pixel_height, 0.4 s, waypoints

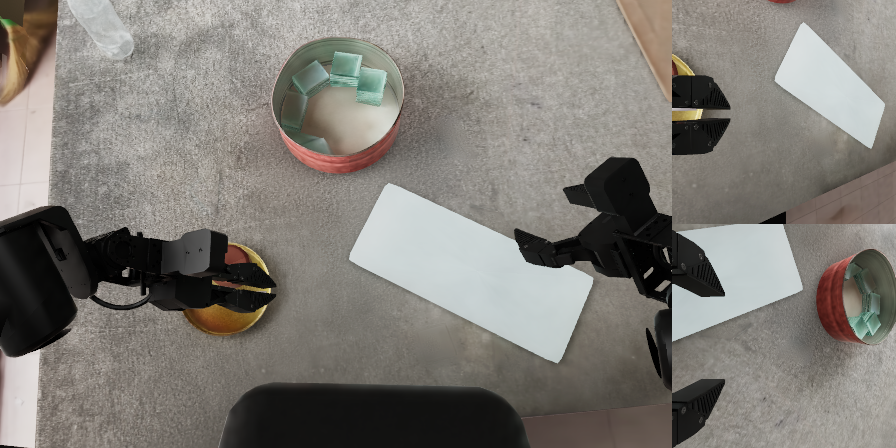R 279 728 209, -31 84 45, 78 -4 62, 91. L -130 754 103, 57 82 0, 1 -1 -100, 10. Camera 854, -3 96 26, 100 3 0

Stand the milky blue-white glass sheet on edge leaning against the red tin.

R515223105480471483487 L341291100500503479492
